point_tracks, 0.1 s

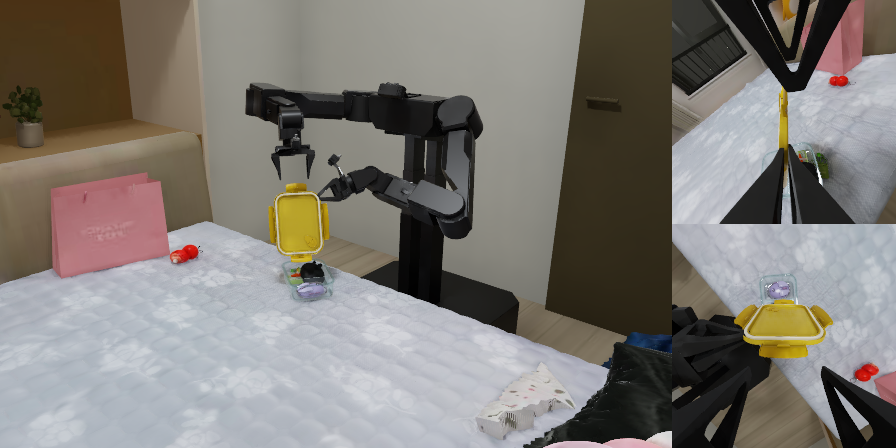R -127 -147 1873, 6 100 4, -98 6 -17, 81. L -52 -81 1871, -91 38 -18, -14 12 98, 4. Camera 818, 0 -94 -34
0: (291.7, 136.0, 1.867)
1: (310.6, 174.8, 1.881)
2: (277.5, 176.5, 1.864)
10: (354.6, 182.8, 1.892)
11: (318.5, 198.1, 1.883)
12: (319.5, 196.8, 1.859)

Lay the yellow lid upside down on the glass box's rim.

0: (289.9, 142.1, 1.901)
1: (309.3, 179.8, 1.910)
2: (276.5, 181.9, 1.891)
10: (362.6, 181.2, 1.857)
11: (325.4, 195.7, 1.855)
12: (326.4, 196.3, 1.835)
